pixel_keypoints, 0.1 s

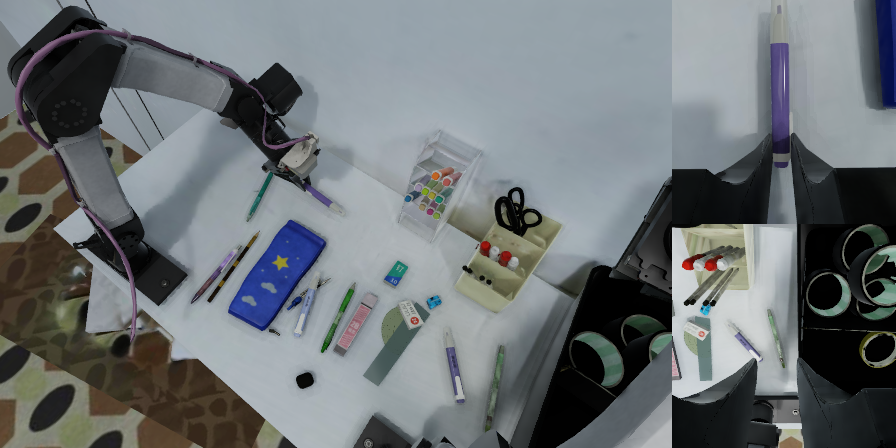R 320 54 429, 29 8 95, 82 49 -30, 30. L -63 -82 828, 61 66 43, -64 73 -22, 13. Camera 717, 0 -49 -87

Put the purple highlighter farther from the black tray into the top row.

R858583500772555501825594498 L428361423472432420478421422
